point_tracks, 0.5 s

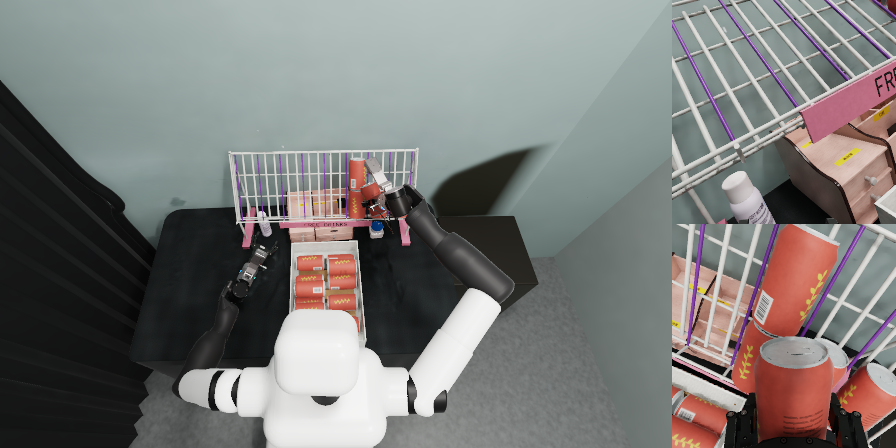R 134 -90 1215, -16 -11 98, 90 -43 10, 63. L -280 60 1385, 28 -74 61, 86 48 18, 72. Camera 1324, 0 -54 -84
0: (384.0, 200.1, 1.097)
1: (363.5, 203.7, 1.210)
2: (384.2, 193.7, 1.219)
10: (253.9, 262.9, 1.311)
11: (276.8, 244.2, 1.393)
12: (256.3, 233.5, 1.377)

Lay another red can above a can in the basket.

0: (389.2, 180.9, 1.084)
1: (372.1, 175.0, 1.196)
2: (392.2, 173.1, 1.198)
